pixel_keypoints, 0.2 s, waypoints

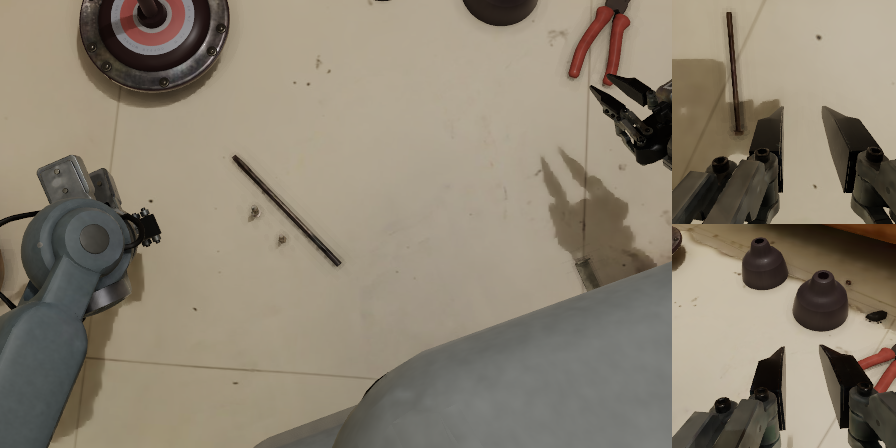R 307 -157 1039, -47 -57 68, 82 -57 10, 24. L -246 15 1121, -4 -2 100, 91 -41 2, 24. Camera 1191, 0 -17 -99

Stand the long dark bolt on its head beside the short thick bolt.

R843374500751312500784278500 L240495513281508511252527510
